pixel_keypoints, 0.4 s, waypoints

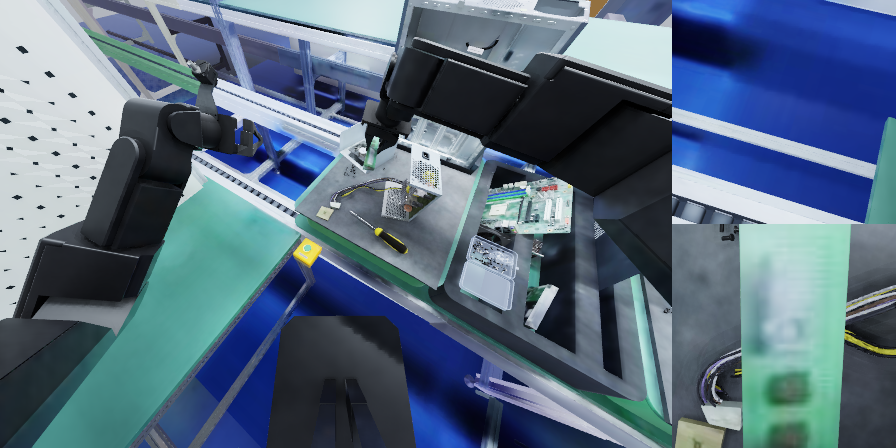R 94 -192 473, -16 35 92, 96 26 7, 25. L -221 -202 434, 20 -32 93, 96 23 -13, 93. Base. Camera 485, 0 -51 -86

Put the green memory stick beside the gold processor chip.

R502376682490423641500426638 L359358500428376499383364501 B500500500
